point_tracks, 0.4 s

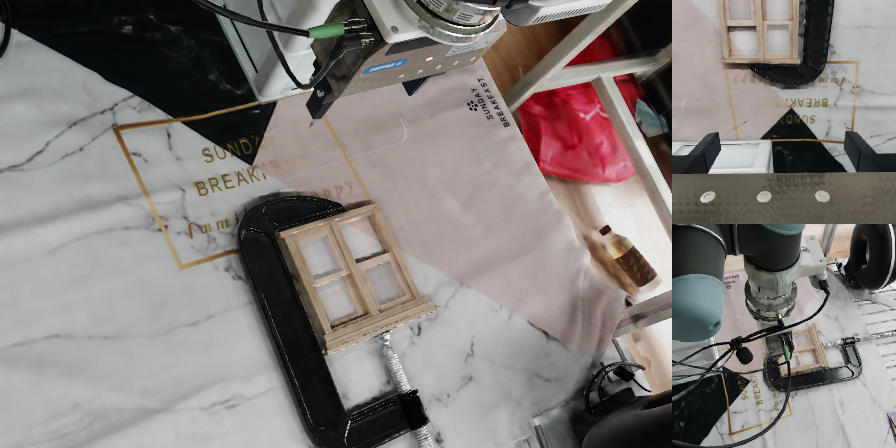R 25 -116 683, -37 38 85, -83 27 -48, 100. Camera 765, 38 -38 -84
0: (426.1, 13.8, 0.581)
1: (415.7, 83.4, 0.712)
2: (306.5, 108.6, 0.654)

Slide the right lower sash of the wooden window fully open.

0: (397.6, 120.0, 0.633)
1: (375.8, 170.7, 0.749)
2: (334.8, 184.5, 0.732)
